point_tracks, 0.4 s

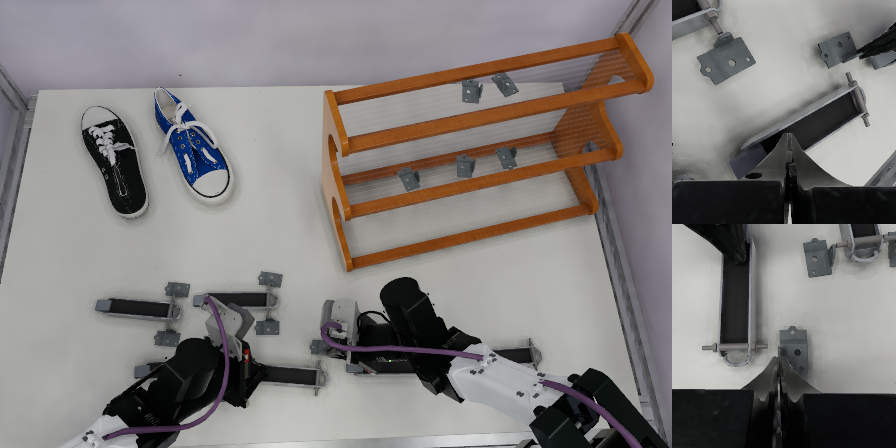R -8 210 961, -87 14 47, 11 -88 47, 2. L -119 237 954, 60 -23 76, 80 26 -55, 0. Camera 1003, 4 -42 -91
0: (398.7, 349.1, 0.905)
1: (330.3, 358.5, 0.955)
2: (331.9, 345.2, 0.966)
10: (206.3, 403.6, 0.862)
11: (267.6, 371.7, 0.948)
12: (258.7, 366.8, 0.959)

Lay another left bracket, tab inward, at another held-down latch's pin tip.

0: (395.7, 349.2, 0.917)
1: (327.6, 356.6, 0.967)
2: (329.1, 344.7, 0.976)
10: (204.7, 405.5, 0.864)
11: (265.1, 375.0, 0.953)
12: (256.1, 370.3, 0.963)
